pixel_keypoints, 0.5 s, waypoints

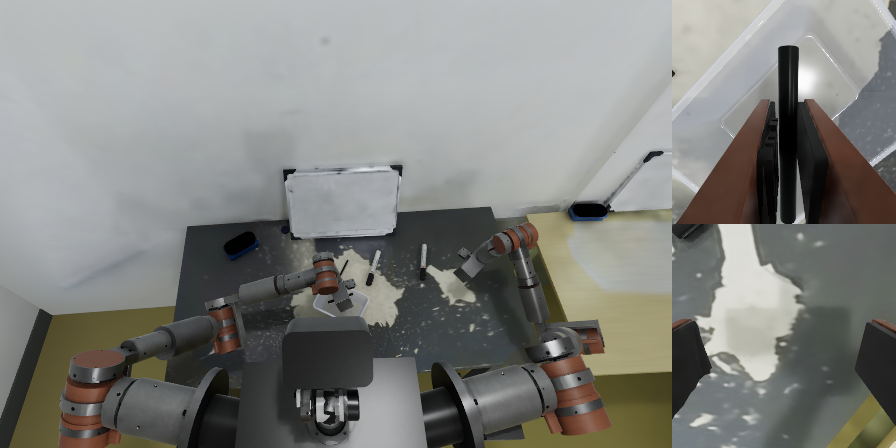R 430 140 1279, 0 31 95, 74 -64 21, 72. L 21 233 1266, 19 49 85, 35 77 -53, 9. Camera 1270, 0 -56 -83

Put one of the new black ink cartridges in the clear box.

R642552501620579501639551501 L500598530509620530507612525
